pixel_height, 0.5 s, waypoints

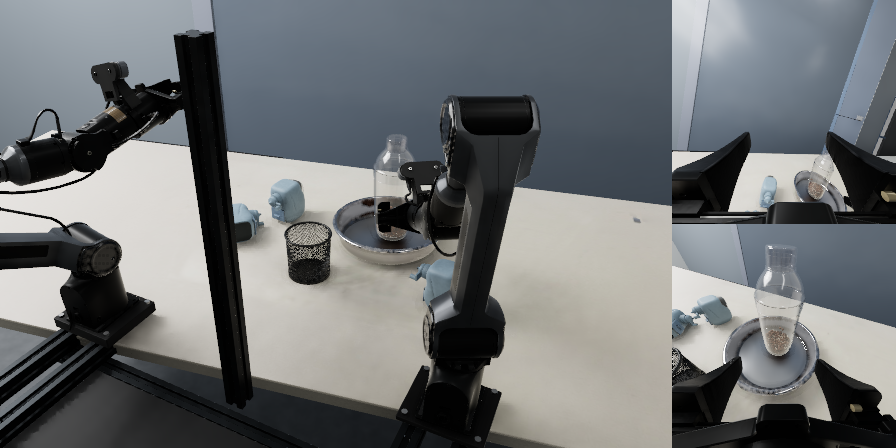R 143 529 949, -14 44 89, 99 1 15, 100. L -267 284 971, 54 -25 80, 76 -26 -60, 100. Camera 649, 0 50 86, 100 0 0

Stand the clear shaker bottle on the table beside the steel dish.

R411209125503500500500
